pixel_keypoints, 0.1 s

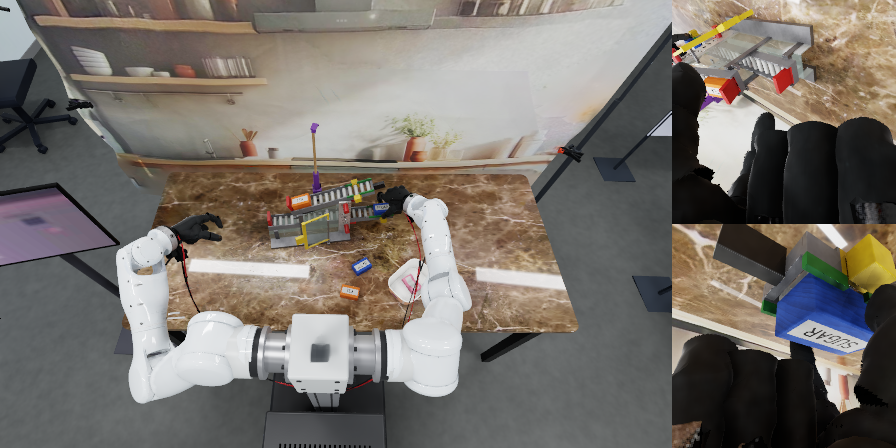R 191 -60 1403, -58 49 65, 12 84 -52, 53, tips -9 -106 213, 5 -179 200, -24 -127 100, -12 -128 91, 9 -120 81. L -376 34 1147, 88 25 40, -21 -54 82, 52, tips -39 111 206, -24 173 201, -28 125 101, -16 123 93, 2 118 87. Camera 1264, 0 -53 -85

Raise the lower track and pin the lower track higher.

R572452493548463495552490491 L343502500383508497382524503t500499500i500500500r500500500l500500500
